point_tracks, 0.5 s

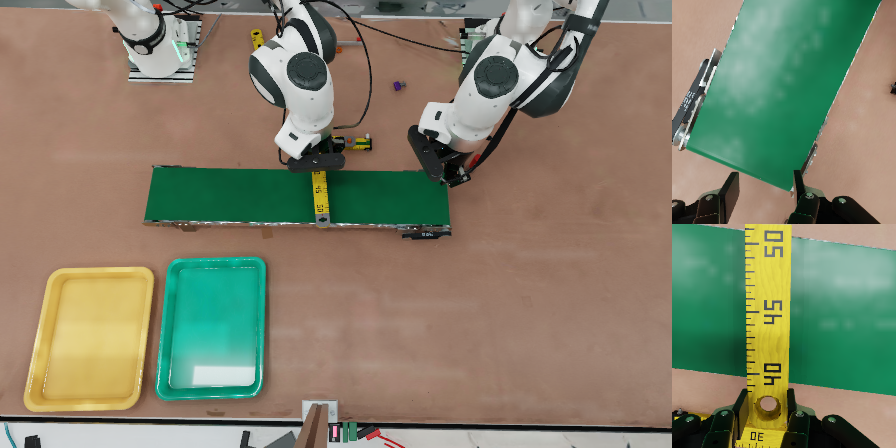R -47 -159 1012, 1 30 95, -100 9 -2, 34. L 250 -123 964, -2 32 95, -40 -87 28, 49. Camera 1036, 1 -32 -95
0: (314.9, 136.9, 0.898)
1: (328.3, 159.9, 1.013)
2: (306.8, 161.8, 1.012)
10: (454.7, 147.9, 0.851)
11: (433.1, 160.7, 0.974)
12: (446.8, 184.8, 0.955)

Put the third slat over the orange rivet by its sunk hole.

0: (329.3, 128.4, 0.905)
1: (333.1, 155.4, 1.018)
2: (325.8, 152.7, 1.020)
10: (454.6, 147.9, 0.851)
11: (433.0, 160.7, 0.975)
12: (446.8, 184.8, 0.955)
